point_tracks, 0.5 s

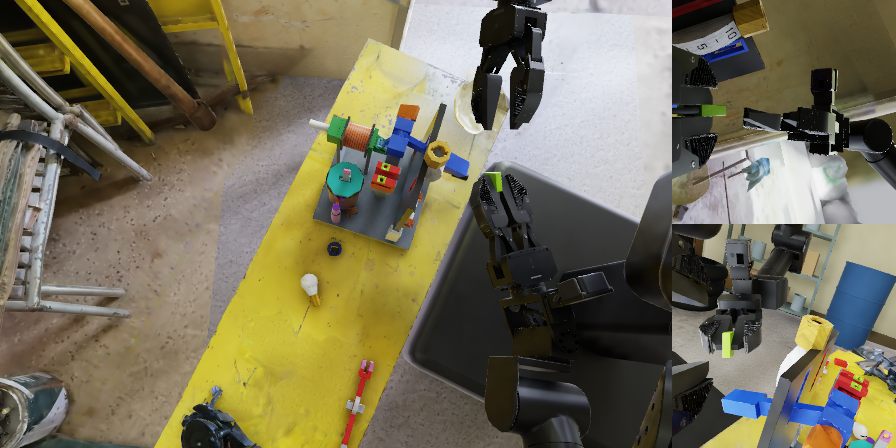R 246 -147 709, -6 99 16, -33 -17 93, 51. L 244 -63 736, -23 -95 20, 94 -16 30, 10. Camera 913, 0 -20 -98
0: (510.6, 41.0, 0.691)
1: (517.0, 124.6, 0.676)
2: (486.1, 125.8, 0.742)
10: (517.6, 258.5, 0.712)
11: (501.6, 182.2, 0.741)
12: (485.4, 184.9, 0.732)

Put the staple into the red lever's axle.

0: (507.6, 50.1, 0.685)
1: (519.7, 135.1, 0.675)
2: (487.6, 134.9, 0.741)
10: (519.6, 253.5, 0.702)
11: (505.2, 175.3, 0.724)
12: (494.5, 176.4, 0.717)
